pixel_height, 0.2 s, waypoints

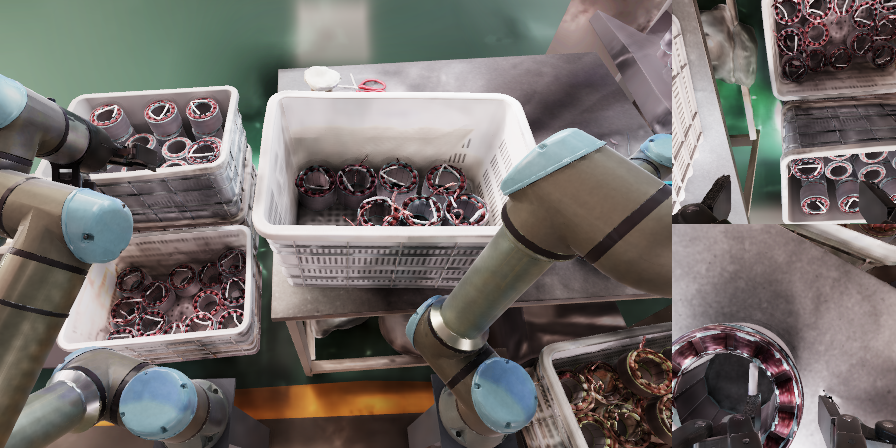R 634 892 541, 0 100 -1, -86 0 -50, 43. L -394 551 490, 1 88 47, -100 0 1, 88. Camera 982, -2 84 54, 100 2 0

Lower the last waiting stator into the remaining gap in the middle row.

R583236074500505500501
